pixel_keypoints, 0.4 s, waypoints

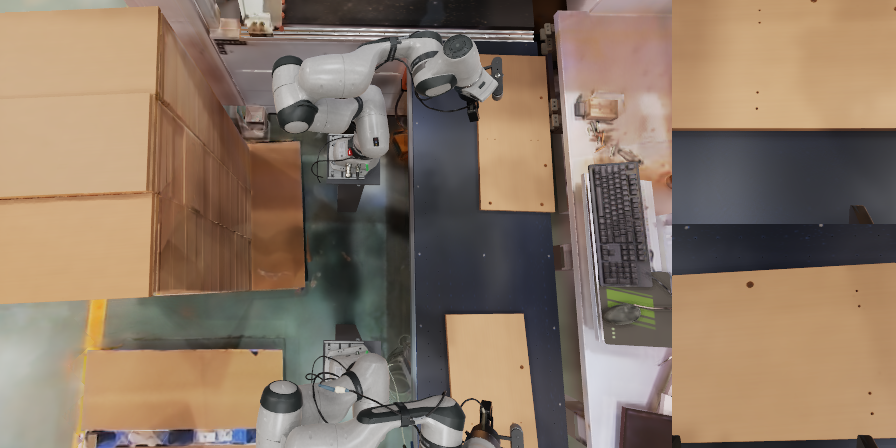R 456 590 1039, 48 12 87, -2 99 -13, 89. L 476 -401 1190, 49 14 86, -4 99 -14, 89. Camera 1513, 0 -15 -99

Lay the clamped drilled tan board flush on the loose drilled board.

R651811517650759518654808522 L644286491647333496649287491
